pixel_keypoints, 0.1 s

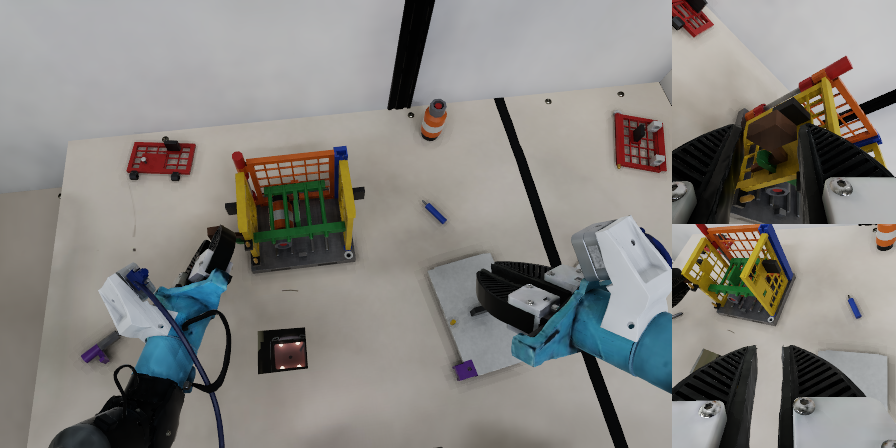R 172 59 501, -57 -26 78, 82 -29 50, 15. L -162 26 630, 17 -76 62, 61 -41 -67, 33. Camera 686, 0 -42 -91

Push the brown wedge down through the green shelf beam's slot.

R772653500646591498669572502 L348646499392512488371539504
